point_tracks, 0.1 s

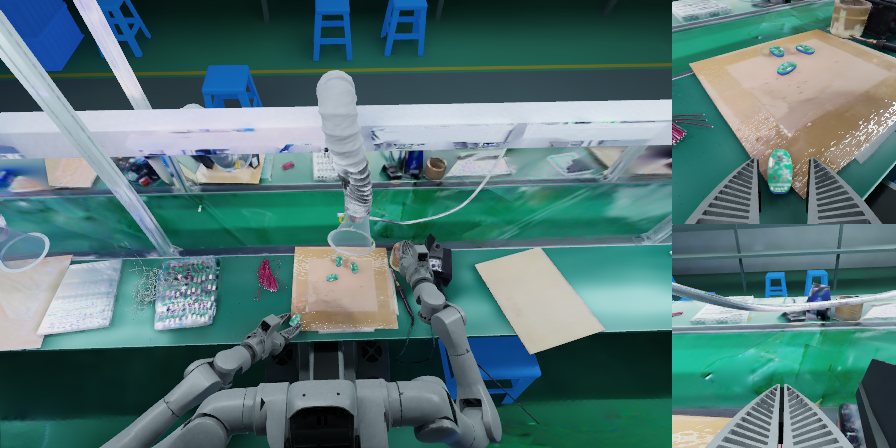R 258 75 1347, -6 -49 87, 100 -1 7, 0. L -149 340 1267, 45 -15 88, 81 49 -33, 48. Camera 1270, 0 -56 -83
0: (413.4, 263.1, 1.243)
1: (402.8, 244.2, 1.347)
2: (408.1, 244.2, 1.348)
10: (272.7, 335.7, 1.162)
11: (301.1, 327.0, 1.256)
12: (286.0, 315.8, 1.279)

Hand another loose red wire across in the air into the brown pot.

0: (413.2, 265.2, 1.255)
1: (399.3, 246.5, 1.358)
2: (411.4, 246.4, 1.361)
10: (273.7, 333.7, 1.170)
11: (297.3, 321.7, 1.271)
12: (291.2, 317.1, 1.280)
